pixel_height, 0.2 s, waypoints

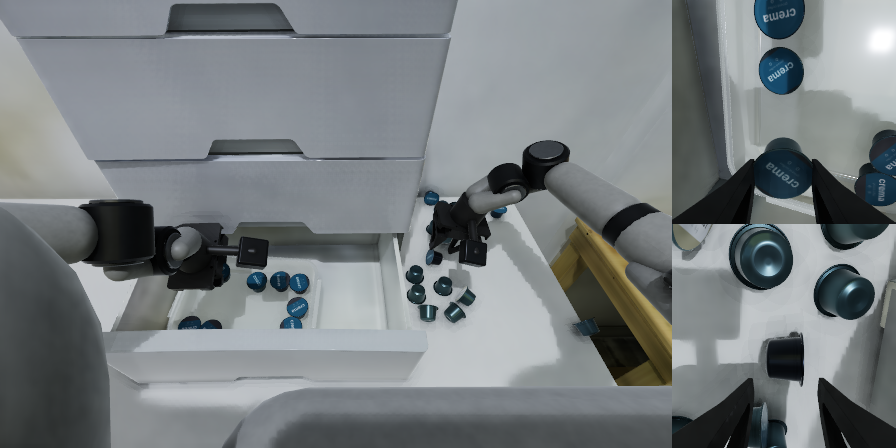R 226 539 457, -24 97 2, -97 -24 8, 40. L -202 468 340, 7 94 34, 0 34 -94, 36. Base. Camera 589, 0 72 70, 100 0 0

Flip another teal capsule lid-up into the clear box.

R440252037499500500501 L221274104500499500497 B500500500
